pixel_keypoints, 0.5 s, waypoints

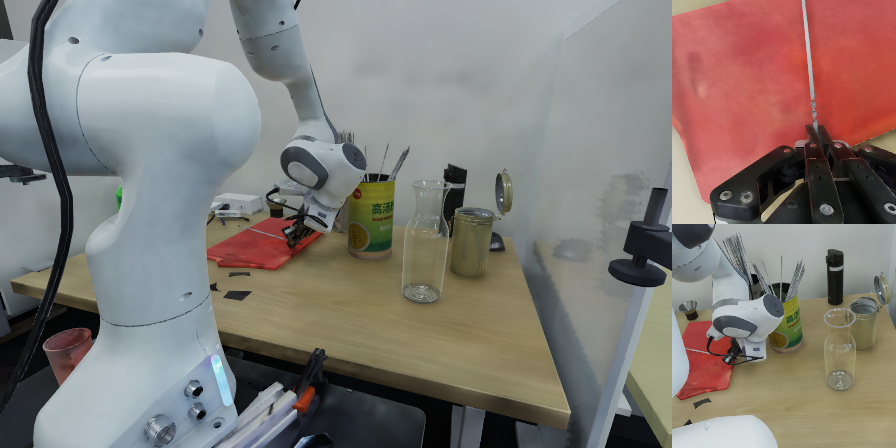R -123 52 973, -49 56 67, 68 -23 69, 5. Camera 386, 0 -95 -31

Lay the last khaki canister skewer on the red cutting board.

R475488497451529492462523502
